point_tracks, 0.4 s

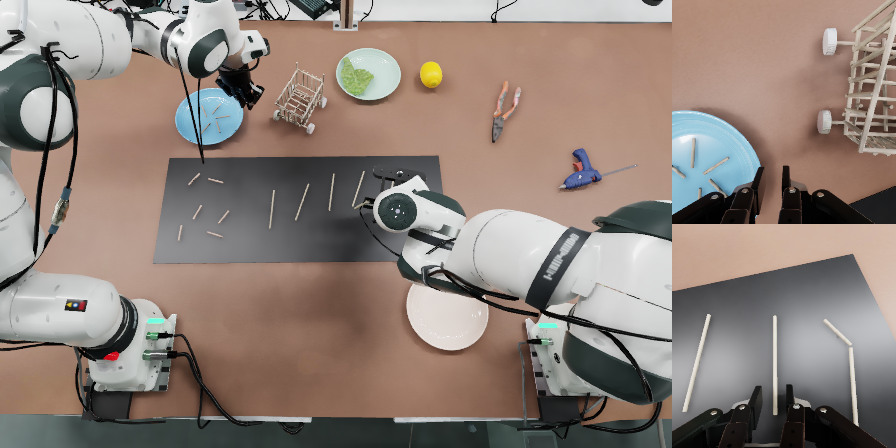R 143 -47 1078, 9 -7 99, 98 19 -8, 27. L -250 -335 1122, 2 34 94, 93 34 -14, 20. Camera 1017, 0 -36 -93
0: (391.1, 207.9, 0.959)
1: (380.5, 204.8, 1.080)
2: (397.9, 208.1, 1.076)
10: (235.7, 74.6, 1.010)
11: (252.9, 106.4, 1.120)
12: (240.1, 102.1, 1.125)

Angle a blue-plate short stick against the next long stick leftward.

0: (391.6, 208.3, 0.957)
1: (381.0, 205.2, 1.078)
2: (398.3, 208.5, 1.074)
10: (210.6, 63.4, 1.012)
11: (229.2, 97.8, 1.121)
12: (217.7, 91.9, 1.128)
